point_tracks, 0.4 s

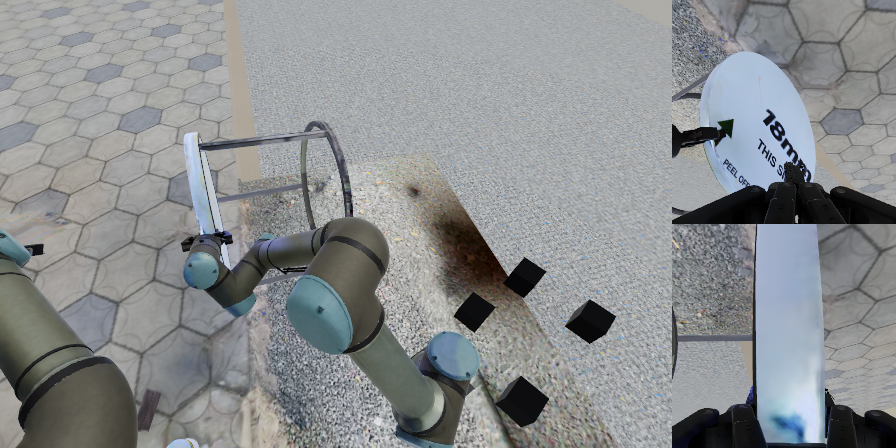R -394 32 1044, -30 -25 92, -95 16 -26, 47. L -658 56 736, 21 -9 97, -96 -22 19, 1. Camera 1321, 0 -63 -77
0: (206.9, 246.5, 0.933)
1: (220.3, 232.6, 1.053)
2: (197.5, 236.3, 1.035)
10: (-35.4, 259.9, 0.619)
11: (31.3, 248.3, 0.738)
12: (38.8, 250.6, 0.734)

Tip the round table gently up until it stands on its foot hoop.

0: (207.5, 251.4, 0.931)
1: (220.3, 236.6, 1.050)
2: (198.3, 240.3, 1.032)
10: (-35.5, 259.8, 0.619)
11: (31.3, 248.3, 0.738)
12: (38.7, 250.5, 0.734)
